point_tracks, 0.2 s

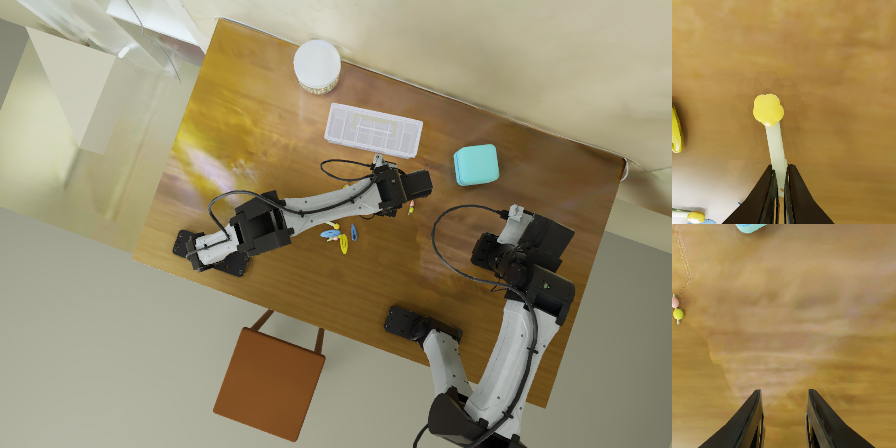R 331 47 761, 8 -21 97, 94 33 -1, 27. L 95 -53 903, -2 4 100, 98 22 1, 8. Camera 942, -1 -4 -100
0: (509.4, 262.8, 0.644)
1: (477.2, 242.0, 0.761)
2: (497.5, 249.1, 0.760)
10: (379.0, 198.0, 0.783)
11: (377.7, 204.6, 0.903)
12: (367.4, 202.3, 0.903)

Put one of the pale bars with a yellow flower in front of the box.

0: (509.3, 262.7, 0.644)
1: (477.1, 241.9, 0.761)
2: (497.6, 249.1, 0.760)
10: (376.6, 198.6, 0.796)
11: (375.1, 205.1, 0.916)
12: (366.0, 203.0, 0.916)
